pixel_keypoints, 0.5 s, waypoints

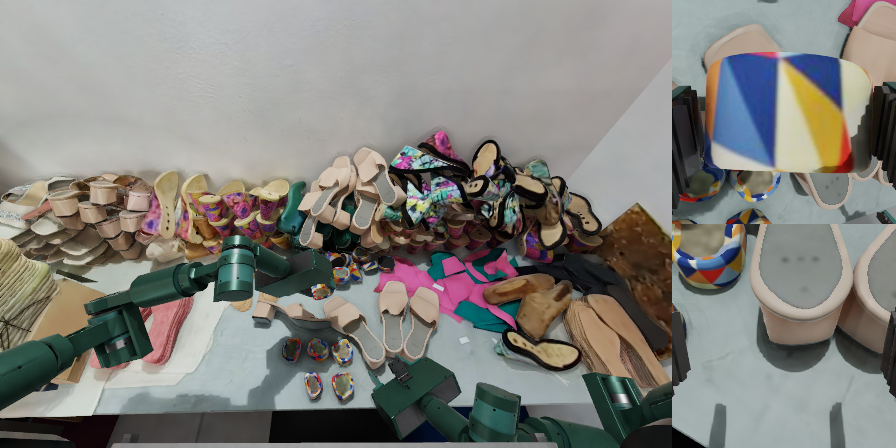R 122 351 665, -31 9 95, 87 -37 32, 70. L -41 164 707, 43 42 80, 89 -37 -28, 60. Base. Camera 836, 0 -64 -77

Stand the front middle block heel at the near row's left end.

R578752500535730502564702498 L449621524491633501470660478 B500500500
